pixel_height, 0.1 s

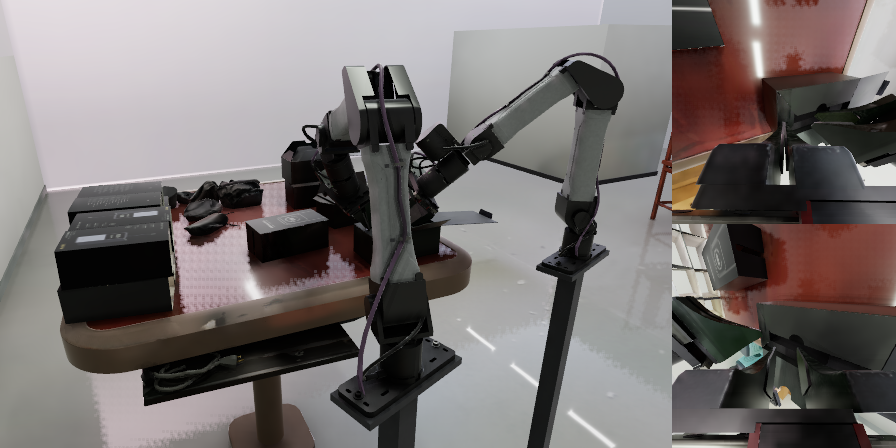R 143 383 1018, -72 68 15, 69 66 31, 32. L 65 382 997, 26 85 45, 81 -45 38, 0. Camera 469, 0 36 93, 100 1 0

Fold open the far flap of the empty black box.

R394224080500501502499 L371225087499504494500
